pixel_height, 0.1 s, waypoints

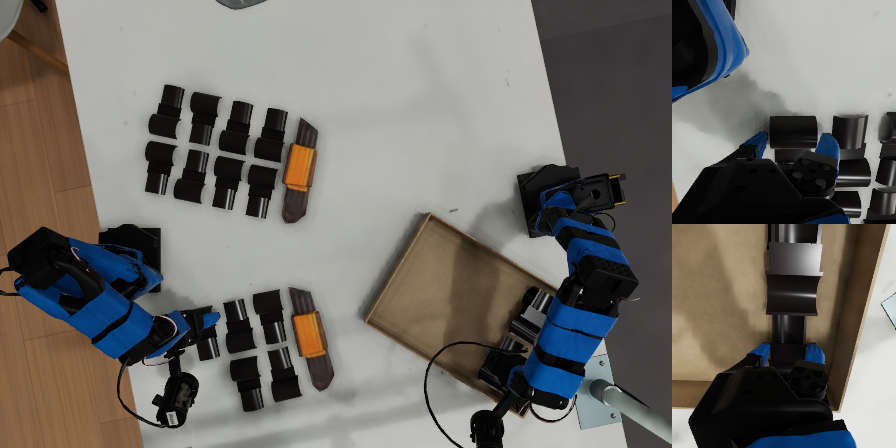R 247 693 -195, 0 100 0, 87 0 -49, 40. L -222 691 -137, 2 100 -2, 98 -1 20, 47. Camera 710, -1 100 2, 100 1 0

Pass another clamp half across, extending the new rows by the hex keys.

R502360016499500500478 L191321024500499500499
